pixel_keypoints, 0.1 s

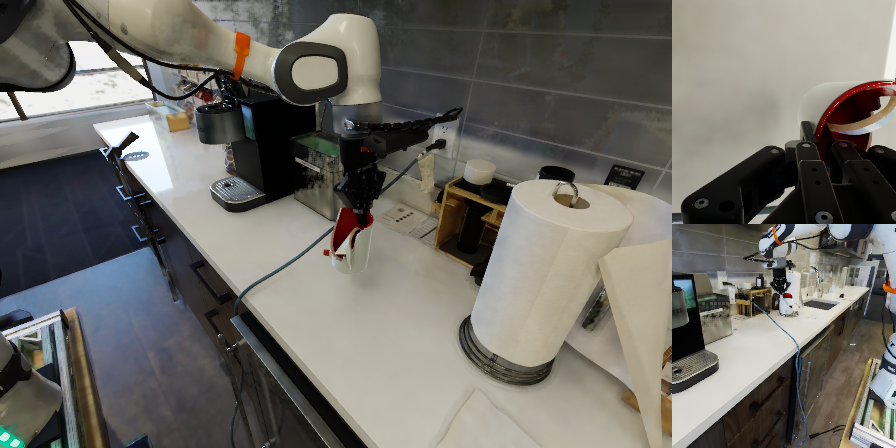R 56 -13 656, 9 91 39, -70 34 -63, 9. Camera 749, 0 -84 -55

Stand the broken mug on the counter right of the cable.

R543418517548500514543506522
